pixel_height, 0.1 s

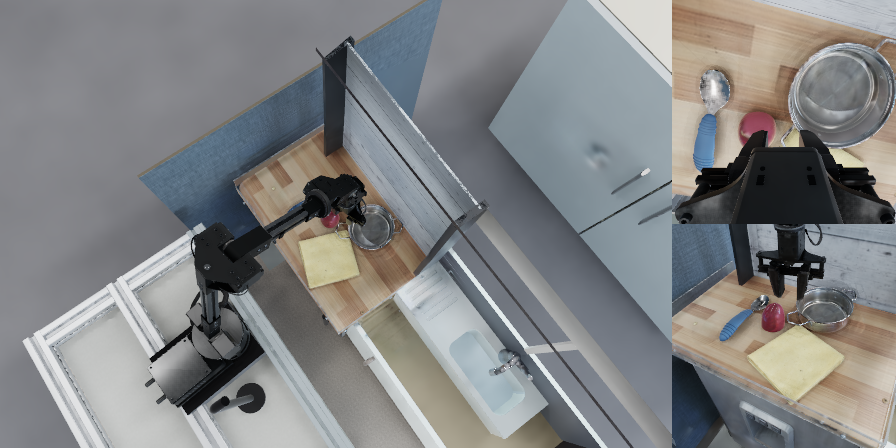R 19 1041 310, -1 100 -2, 74 -1 -67, 25. Camera 1110, 0 96 27, 100 0 0

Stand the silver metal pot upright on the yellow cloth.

R349214063501498499499
